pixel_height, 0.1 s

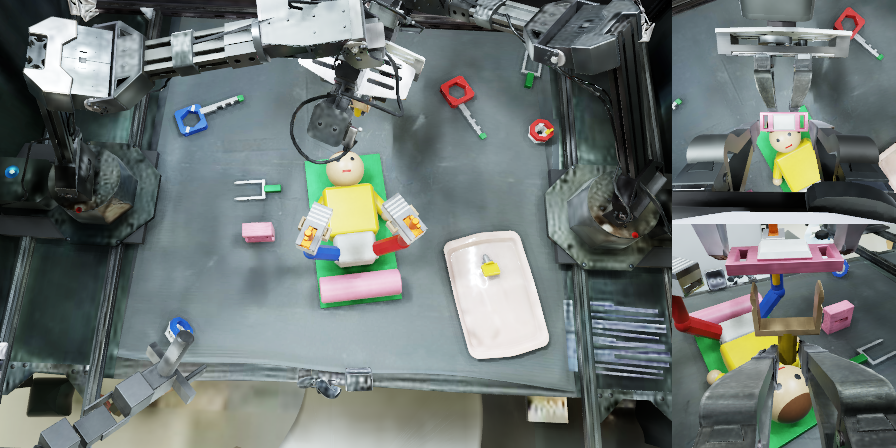R 49 732 411, -38 18 -91, -92 1 39, 11. L 47 656 406, 9 97 24, 93 1 -36, 46. Camera 909, 1 96 28, 100 -1 0

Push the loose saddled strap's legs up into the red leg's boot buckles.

R359105184499500502489 L361085256500501499454
